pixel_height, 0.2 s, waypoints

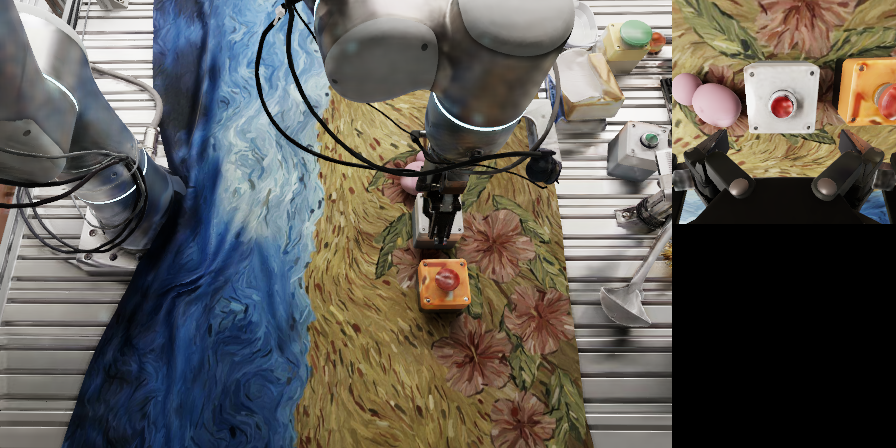R 142 735 316, 0 100 0, -1 0 -100, 94. Camera 842, -2 93 37, 100 2 0

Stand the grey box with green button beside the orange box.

R431208107500500500499
